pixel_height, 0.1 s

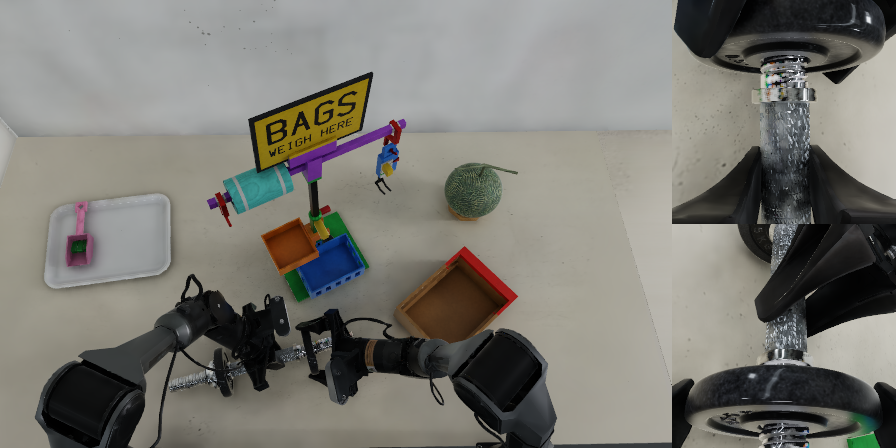R -47 988 205, -83 53 17, -23 -60 77, 96. L -113 992 194, 43 89 -14, 23 -26 -94, 25. Camera 1046, 0 90 43, 100 0 0

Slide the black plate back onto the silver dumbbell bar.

R304351059501499500459 L276357054500500500475
